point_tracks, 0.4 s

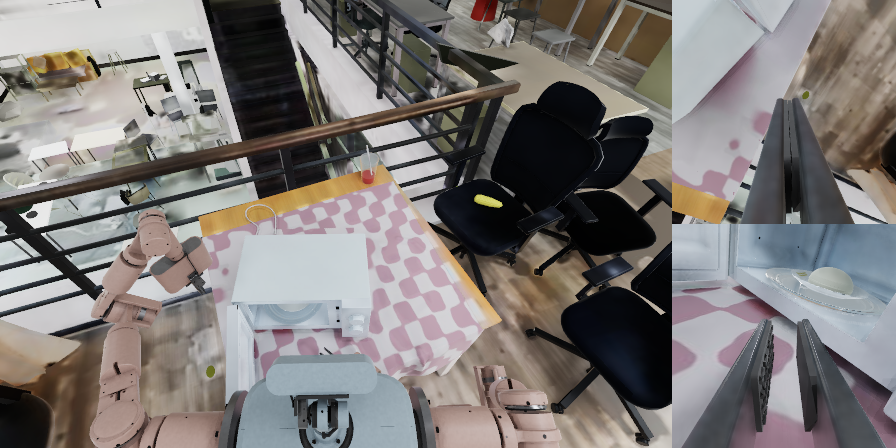R -36 443 1138, -71 -42 56, 64 -72 28, 13. L -422 205 1037, 5 66 75, -64 60 -48, 0. Camera 1224, -2 -64 -76
0: (351.5, 377.4, 1.071)
1: (322.5, 357.5, 1.134)
2: (328.7, 349.6, 1.143)
10: (185.6, 268.1, 0.947)
11: (197.9, 291.9, 1.032)
12: (203.2, 287.4, 1.042)

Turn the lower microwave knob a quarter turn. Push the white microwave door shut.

0: (362.5, 386.5, 1.058)
1: (331.5, 368.1, 1.120)
2: (336.6, 359.3, 1.124)
10: (185.6, 268.1, 0.947)
11: (197.9, 291.8, 1.032)
12: (203.3, 287.4, 1.042)
